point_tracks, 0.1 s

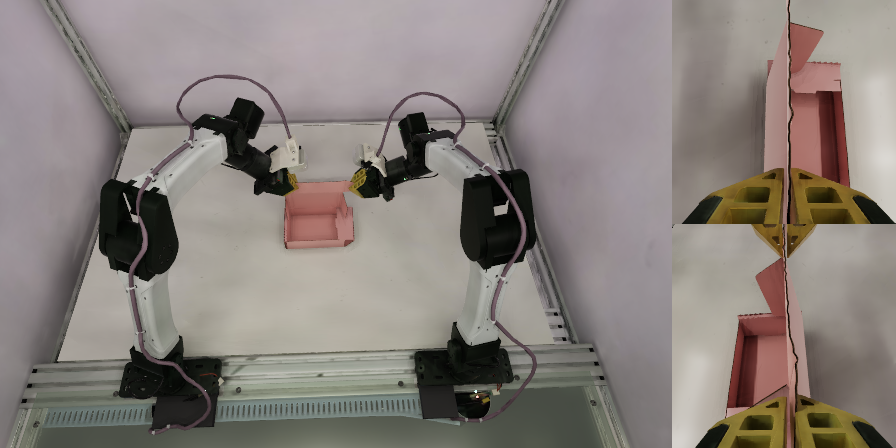R 40 -85 926, -87 29 40, -3 -84 54, 0. L -98 -85 915, 65 38 66, 5 85 -53, 1. Camera 900, 1 -53 -85
0: (401.3, 169.8, 0.878)
1: (353.5, 191.0, 0.921)
2: (353.0, 184.2, 0.932)
10: (252.7, 162.3, 0.835)
11: (293.6, 190.8, 0.909)
12: (293.6, 183.7, 0.920)

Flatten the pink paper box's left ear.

0: (401.1, 169.7, 0.879)
1: (353.3, 190.9, 0.921)
2: (352.8, 184.1, 0.932)
10: (252.9, 162.4, 0.835)
11: (293.6, 190.7, 0.910)
12: (293.6, 183.8, 0.921)
